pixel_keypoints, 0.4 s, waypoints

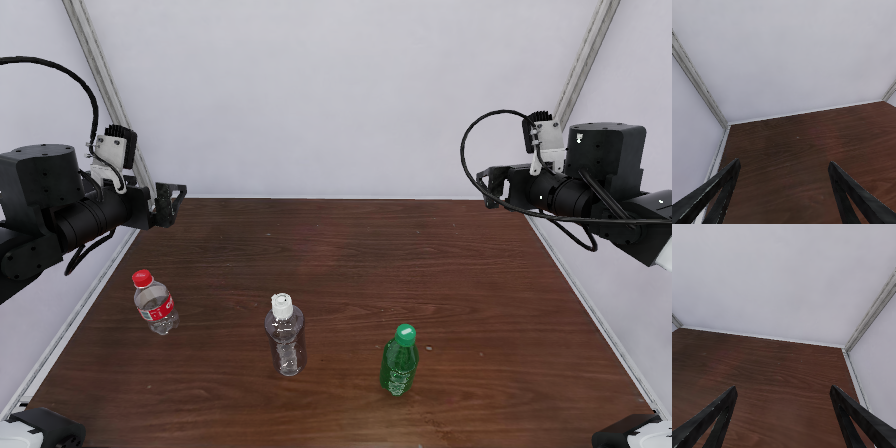R 295 -83 615, -17 -34 93, 98 -11 14, 93. L -301 -62 592, 22 -40 89, 97 17 -17, 93. Camera 645, 0 -77 -64

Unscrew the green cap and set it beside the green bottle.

L269481467364461468306441483
